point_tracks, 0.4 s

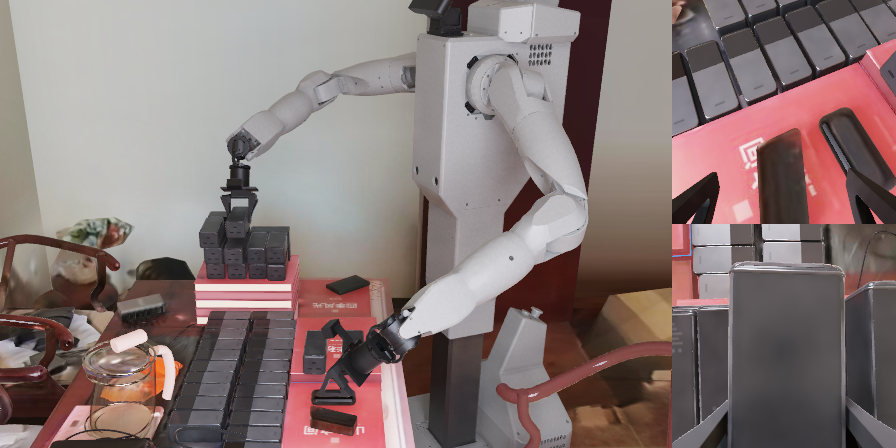R -282 -16 2098, 0 100 -9, -100 1 3, 55. L -7 334 1526, -63 56 53, 42 -32 85, 78. Camera 996, 0 -94 -34
0: (239.8, 177.9, 2.109)
1: (252.2, 218.5, 2.097)
2: (226.7, 218.7, 2.099)
10: (370.0, 354.8, 1.463)
11: (342.4, 369.9, 1.568)
12: (322.5, 393.2, 1.484)

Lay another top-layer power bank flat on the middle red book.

0: (239.5, 176.3, 2.106)
1: (244.3, 217.0, 2.093)
2: (232.5, 216.9, 2.094)
10: (370.0, 354.7, 1.463)
11: (342.5, 369.7, 1.568)
12: (322.4, 393.3, 1.484)
